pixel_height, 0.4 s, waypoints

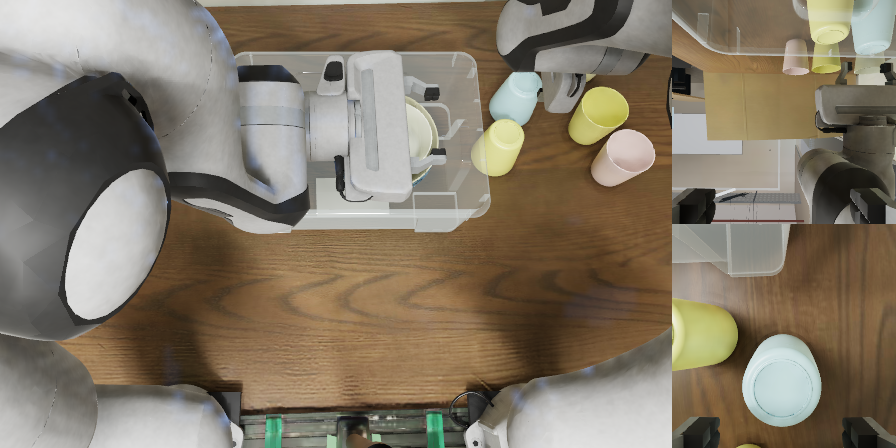R 341 775 520, 1 100 -1, 3 1 100, 68. L 132 636 349, 100 0 3, -3 0 100, 77. Camera 891, 1 95 32, 100 -1 0

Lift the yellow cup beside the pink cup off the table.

R601074126492549503502 L434124255500500500501
